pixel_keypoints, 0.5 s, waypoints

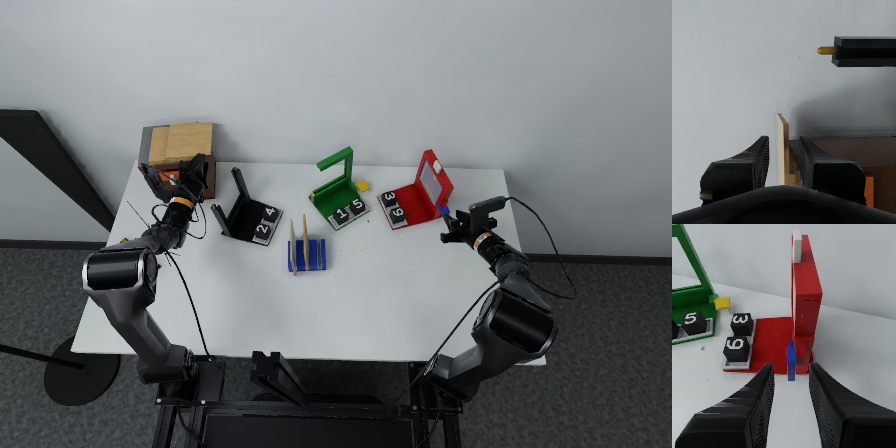R 305 -19 987, -28 -47 84, 95 -28 16, 28. L -350 -160 985, 14 -83 54, -2 54 84, 24. Camera 1001, 1 -47 -88

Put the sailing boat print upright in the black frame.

R644524500607494499625484501 L354448527373400515368386521
